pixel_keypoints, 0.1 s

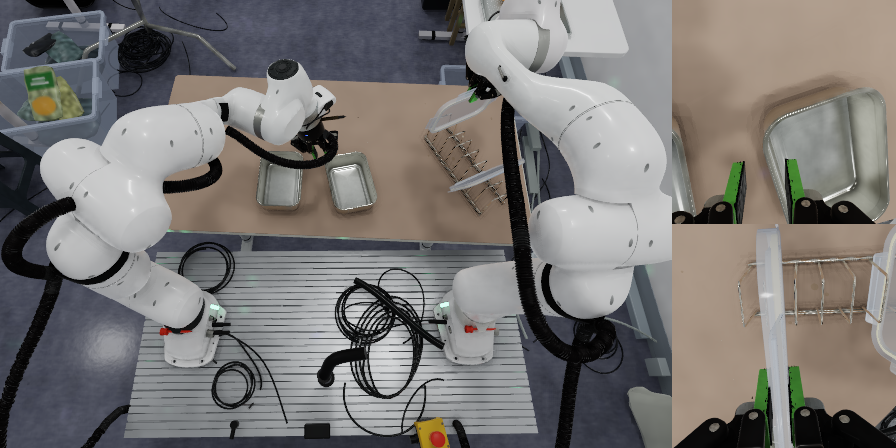R 365 -345 1030, -5 31 95, 44 86 -25, 14. L -44 -207 1142, 21 39 90, 98 -5 -20, 32. Camera 1080, 1 -39 -92

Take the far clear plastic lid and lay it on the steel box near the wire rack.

R655257495634302494638311497
